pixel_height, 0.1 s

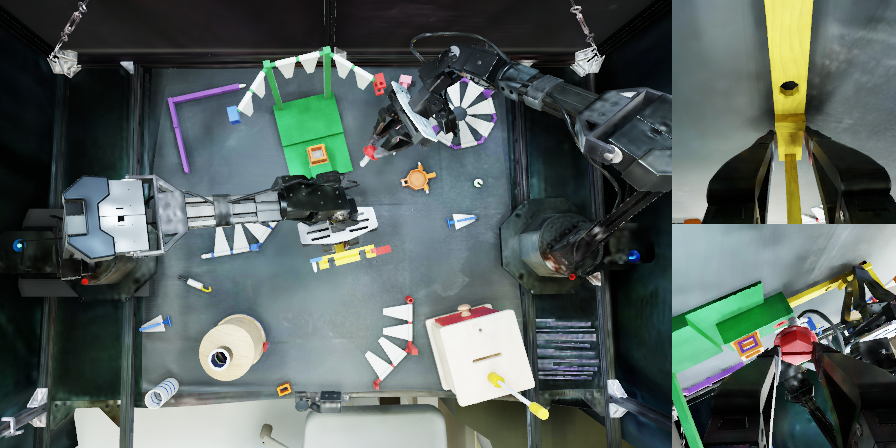R 97 760 223, -56 65 -52, 29 -44 -85, 23. L 25 840 28, 5 97 -25, 97 1 23, 20. Camera 857, 2 100 9, 100 -2 0

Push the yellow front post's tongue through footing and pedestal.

R376148098500500500477 L339244018500500500480
